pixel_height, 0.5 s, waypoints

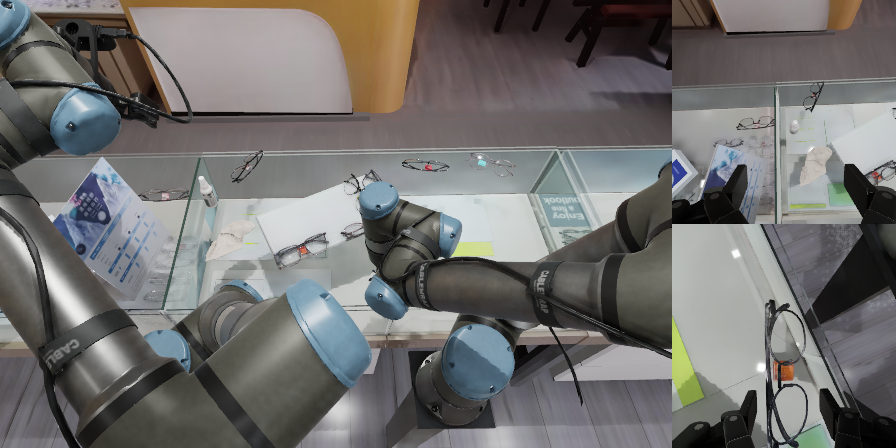R 132 885 444, 19 98 -7, -37 0 -93, 61. L -380 496 570, 0 87 49, 100 0 0, 88. Camera 916, 0 82 57, 100 0 0

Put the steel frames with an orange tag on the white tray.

R389284012500500500499
